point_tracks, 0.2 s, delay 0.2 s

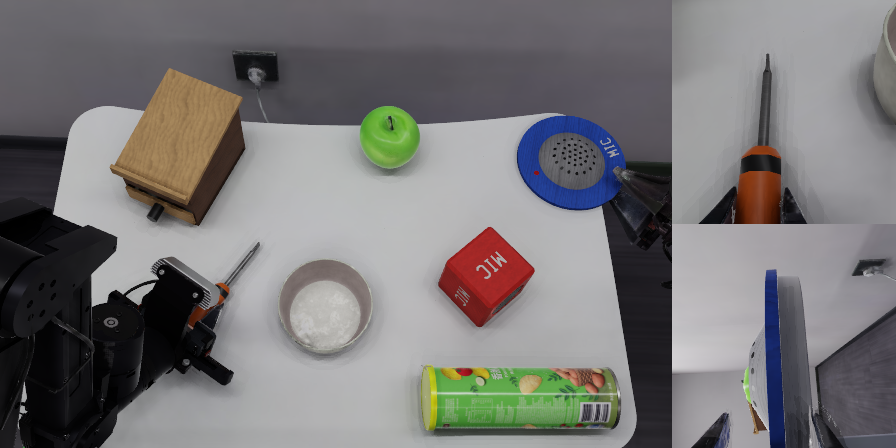R 374 -53 986, -75 -59 31, -1 48 88, 39. L -154 99 895, 46 -39 79, 82 52 -22, 20. Camera 865, 2 -43 -90
0: (698.0, 237.4, 0.948)
1: (624.7, 172.2, 0.960)
2: (609.5, 195.5, 1.011)
10: (141.7, 358.9, 0.800)
11: (221.3, 314.6, 0.891)
12: (195.5, 296.7, 0.899)

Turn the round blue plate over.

0: (689.9, 230.9, 0.951)
1: (617.5, 165.2, 0.962)
2: (602.6, 188.9, 1.015)
10: (141.8, 358.8, 0.799)
11: (215.0, 310.1, 0.893)
12: (202.1, 301.0, 0.897)
